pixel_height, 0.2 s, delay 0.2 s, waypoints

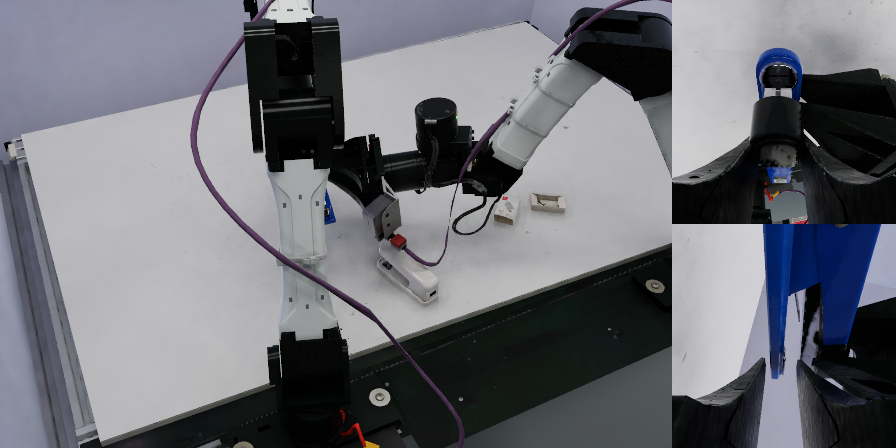R -19 646 838, -99 15 -5, -15 -98 -12, 26. L -41 615 826, 11 99 8, 97 -13 22, 30. Camera 755, 0 67 74, 100 0 0

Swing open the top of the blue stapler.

R323165114501500500489 L311151146503502500470
